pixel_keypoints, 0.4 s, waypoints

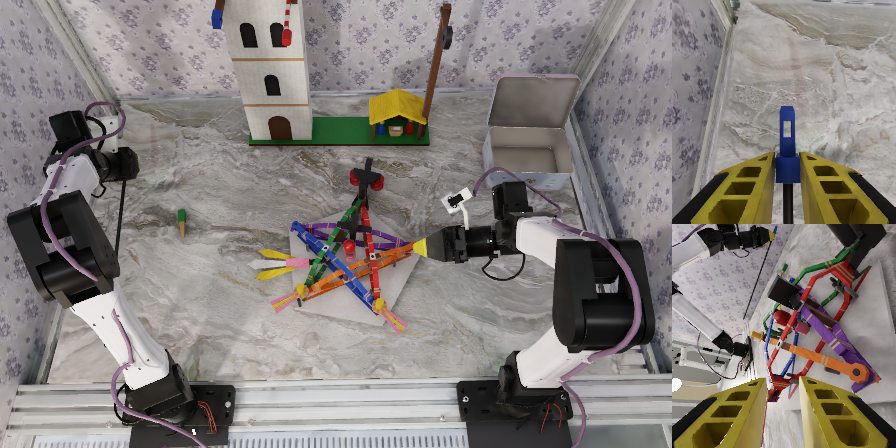R 161 43 938, -95 9 30, 30 -3 95, 23. L -459 -130 1072, -1 -16 99, 100 -10 -1, 15. Camera 953, -2 -49 -87

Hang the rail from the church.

R600438440534475457548465479 L288366428314346428306351430
